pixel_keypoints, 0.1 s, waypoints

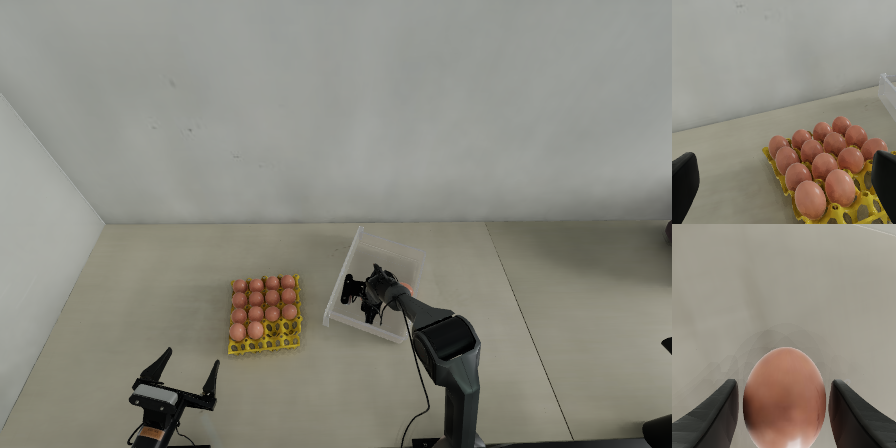R 104 225 1025, -3 34 94, 21 -92 34, 50. L -309 294 720, 17 -68 71, 97 25 1, 98. Camera 968, 3 -63 -78

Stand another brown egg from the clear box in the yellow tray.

R539601500532625501536595498 L327796500385714499329693500
